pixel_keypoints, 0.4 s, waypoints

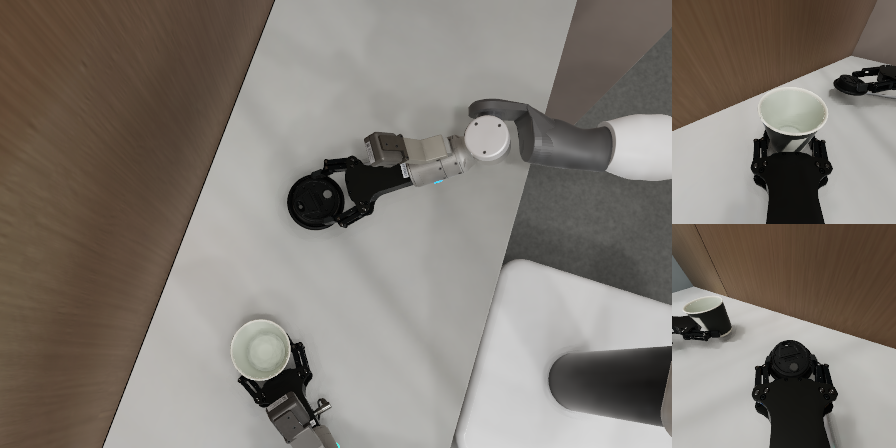R -17 -41 1023, -91 28 30, -23 -95 20, 66. L -105 194 1002, -48 -74 47, 86 -49 11, 67. Camera 1058, 0 -20 -98

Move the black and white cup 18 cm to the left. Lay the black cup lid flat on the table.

R561429523494494525485435521 L463822498450695498402738499
